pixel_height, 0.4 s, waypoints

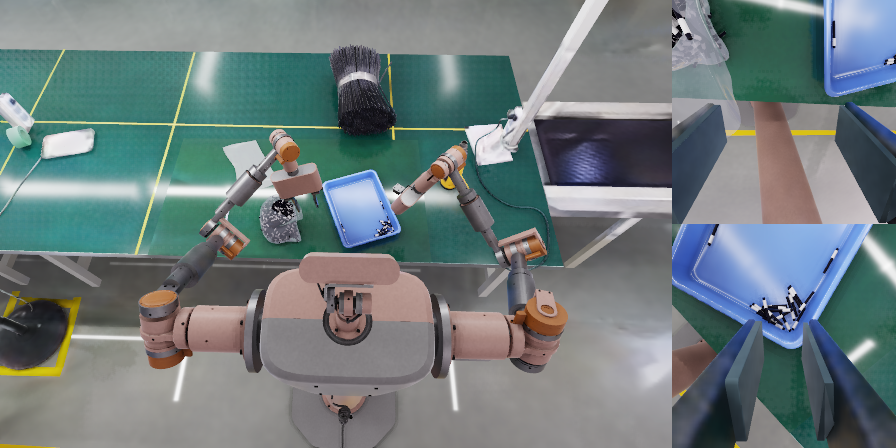R 196 1162 687, -25 95 17, 68 5 73, 19. L -112 1147 683, 21 96 -19, 97 -18 14, 57. Camera 1354, -1 88 47, 100 1 0

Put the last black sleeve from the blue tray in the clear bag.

R408206189502499492499 L320207198518544497499
